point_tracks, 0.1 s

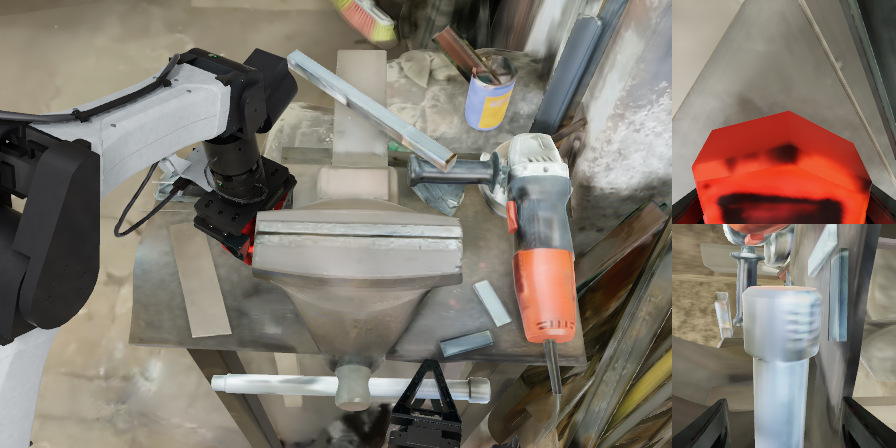R 100 171 685, 19 -76 62, 7 64 77, 56. L -103 9 814, 5 58 81, 54 -70 46, 69. Camera 716, 0 -54 -84
0: (417.5, 502.5, 0.611)
1: (431.8, 368.9, 0.656)
2: (428.9, 401.1, 0.714)
10: (237.2, 169.5, 0.716)
11: (274.7, 206.9, 0.835)
12: (232.5, 257.0, 0.793)

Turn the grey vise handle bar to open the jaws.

0: (415.6, 500.9, 0.612)
1: (430.5, 377.7, 0.673)
2: (428.0, 391.4, 0.699)
10: (237.3, 173.0, 0.720)
11: (265.2, 221.0, 0.829)
12: (242.5, 247.9, 0.807)
